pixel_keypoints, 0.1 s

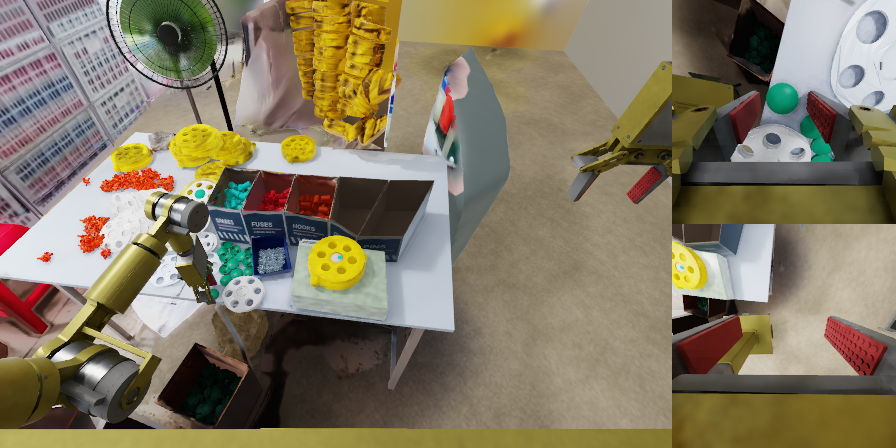R 422 -41 509, -2 66 75, 100 4 -2, 83. L -354 193 909, 0 66 75, -19 -74 65, 51. Base. Camera 831, 1 -66 -75

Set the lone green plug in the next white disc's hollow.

R821363500 L362567502377584504375621498 B500500500
